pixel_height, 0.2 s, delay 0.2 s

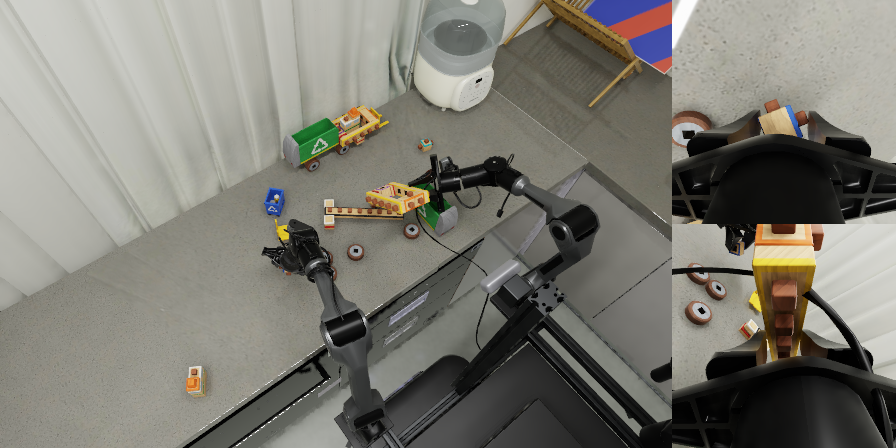R 219 1076 772, -97 26 -1, -22 -79 58, 31. L -138 1214 605, -22 96 18, -93 -26 25, 47. Camera 1302, 0 85 52, 100 0 0

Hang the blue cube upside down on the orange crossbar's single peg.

R414190227500500500469 L290269087514464481455
